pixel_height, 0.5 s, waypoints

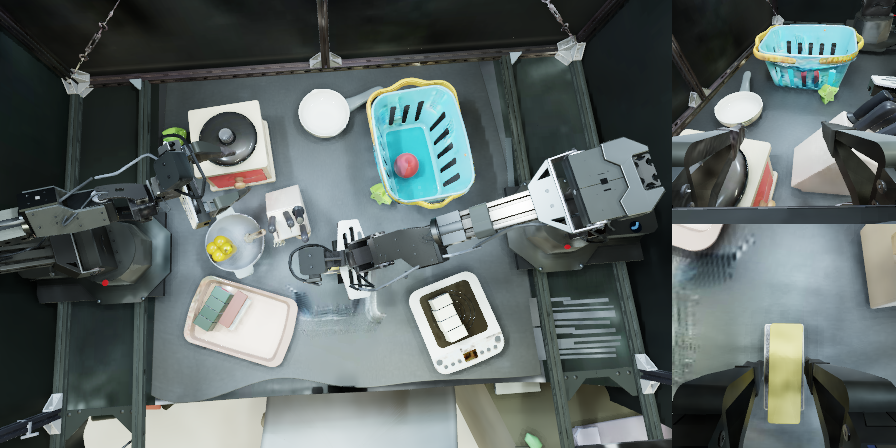R 2 876 89, -33 94 -1, -13 -3 99, 32. L -181 708 237, 83 40 39, 39 7 -92, 64. Camera 908, -1 98 20, 100 1 0

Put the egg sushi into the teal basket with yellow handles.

R361247143505506497489 L237172201500500500500
